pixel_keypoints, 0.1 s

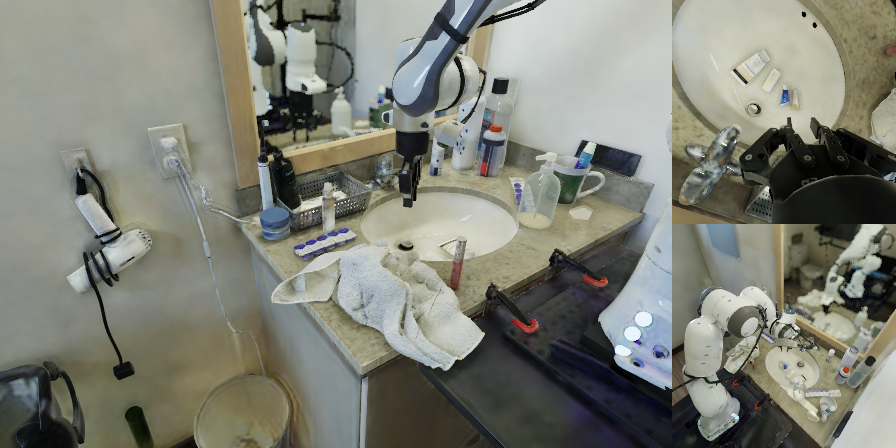R 176 -59 939, 5 90 44, -39 42 -82, 38. Camera 503, -1 -86 -51

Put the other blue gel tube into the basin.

R553375503554445498552456501
